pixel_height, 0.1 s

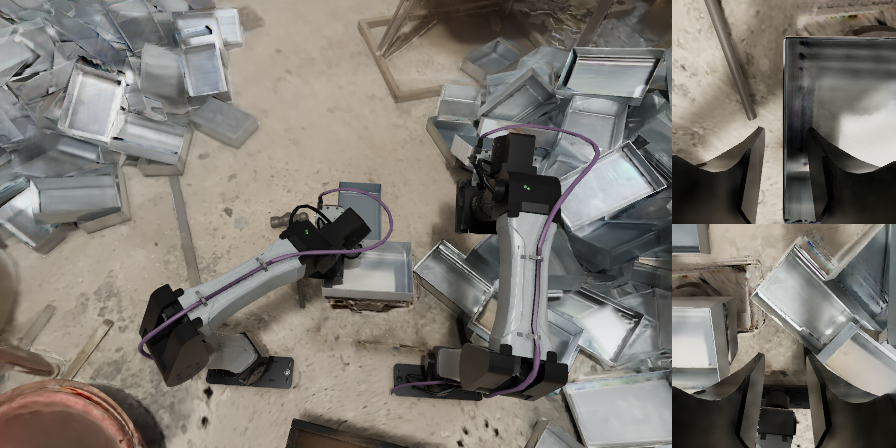R 269 636 384, 2 88 48, 100 1 -6, 34. L -31 768 351, -1 88 48, 100 4 -6, 34. Camera 919, 0 85 53, 100 0 0

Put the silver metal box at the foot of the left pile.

R468227282500500500501 L324268152501501497499
